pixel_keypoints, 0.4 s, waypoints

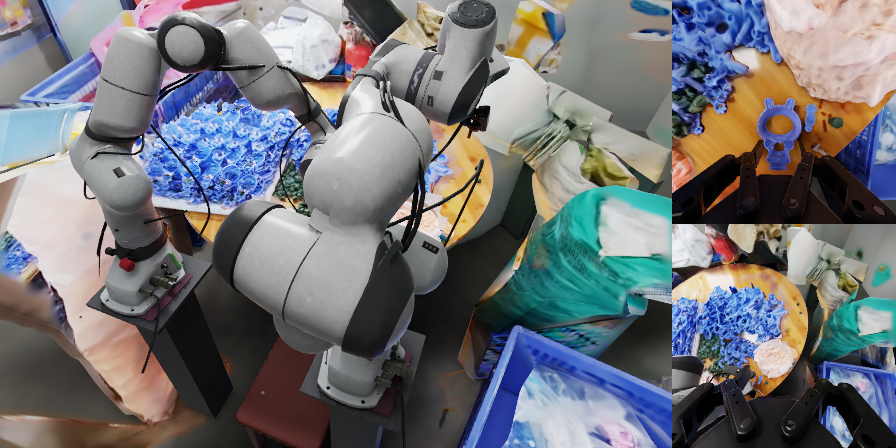R 252 -210 936, 16 28 95, 93 27 -24, 88. L 48 70 1208, 1 71 70, 84 38 -39, 58. Camera 920, 0 -71 -71

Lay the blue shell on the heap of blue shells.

L516490499521539505510531492
